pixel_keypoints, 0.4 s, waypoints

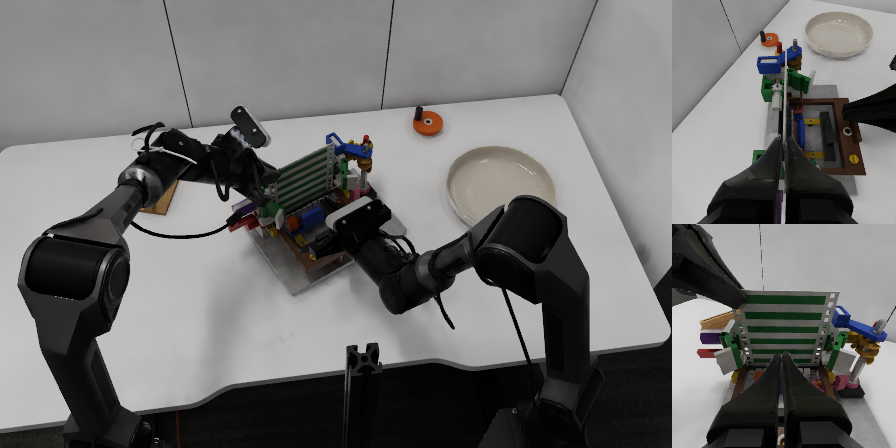R -14 -29 1101, -54 -57 61, 84 -45 32, 0. L -106 -81 1093, 58 5 82, 55 72 -43, 2. Camera 1039, 0 -57 -82

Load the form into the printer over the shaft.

R533538500486477500497470500 L381409503437429502432419501
